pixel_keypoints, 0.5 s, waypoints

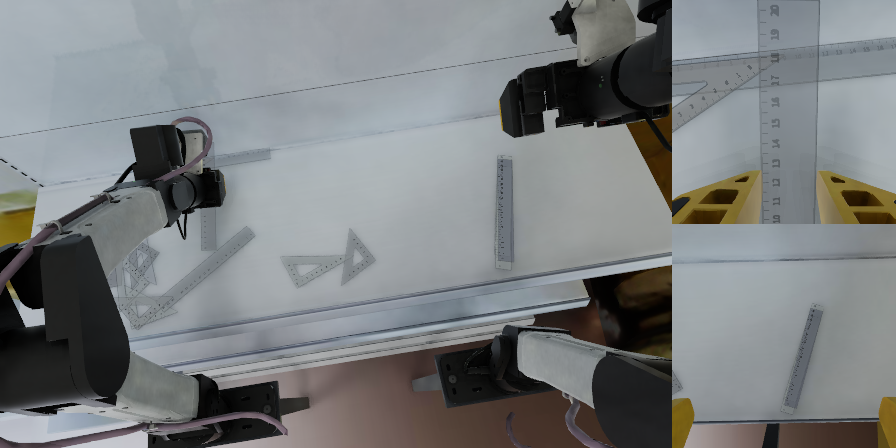R 260 -137 477, 0 -9 100, 99 -15 -1, 94. L -245 -73 767, 1 -18 98, 100 -7 -2, 26. Camera 711, -6 -38 -92

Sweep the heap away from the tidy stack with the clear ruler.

R795285500 L397461531412438523399441520
